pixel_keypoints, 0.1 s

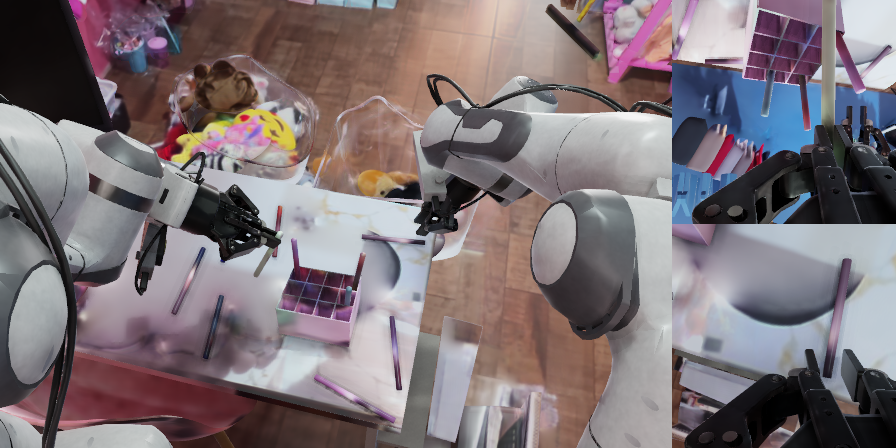R 160 1 1131, -38 57 73, -5 -80 60, 24. L -101 23 950, 75 36 55, -6 -80 60, 9. Camera 969, 0 -62 -79

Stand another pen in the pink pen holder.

R624455527581516522581493519 L379489490454526464452542469
